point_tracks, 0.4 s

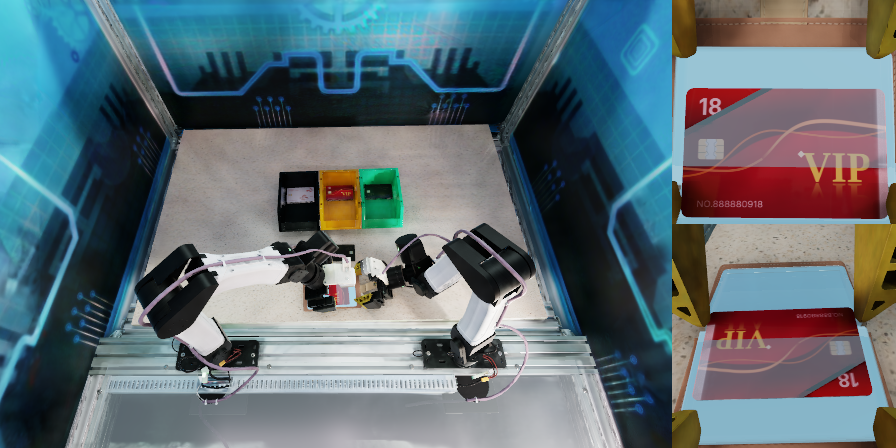R 57 169 969, -91 27 31, -7 -85 53, 71. L -13 173 960, 43 43 79, 7 86 -50, 84. Camera 942, -1 -50 -86
0: (399.6, 276.5, 0.931)
1: (358.6, 302.6, 0.944)
2: (355.2, 271.1, 0.993)
10: (309.2, 274.0, 0.865)
11: (332.2, 307.2, 0.934)
12: (329.9, 270.3, 0.986)

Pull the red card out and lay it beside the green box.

0: (399.7, 276.6, 0.931)
1: (358.7, 302.6, 0.946)
2: (355.7, 271.2, 0.995)
10: (303.6, 273.3, 0.861)
11: (327.0, 305.8, 0.931)
12: (325.2, 270.6, 0.981)
